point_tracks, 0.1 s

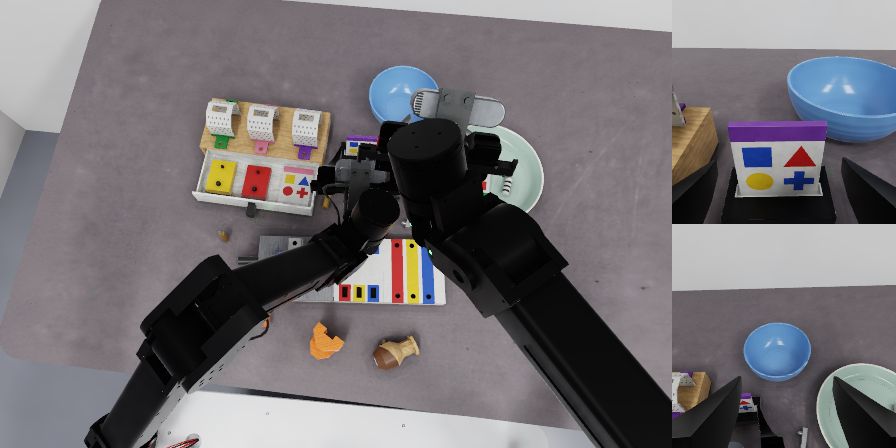R 119 -121 542, 11 -67 74, 99 13 -3, 56. L 47 -124 781, 5 -84 54, 100 5 -2, 74. Camera 763, 0 -31 -95
0: (437.8, 184.7, 0.453)
1: (401.3, 122.8, 0.543)
2: (462.5, 130.4, 0.541)
10: (360.6, 209.8, 0.717)
11: (388.3, 155.7, 0.780)
12: (335.9, 153.2, 0.782)

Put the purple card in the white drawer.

0: (437.9, 184.7, 0.453)
1: (401.2, 122.8, 0.543)
2: (462.7, 130.4, 0.541)
10: (360.1, 208.0, 0.727)
11: (387.8, 154.8, 0.790)
12: (335.8, 152.3, 0.792)
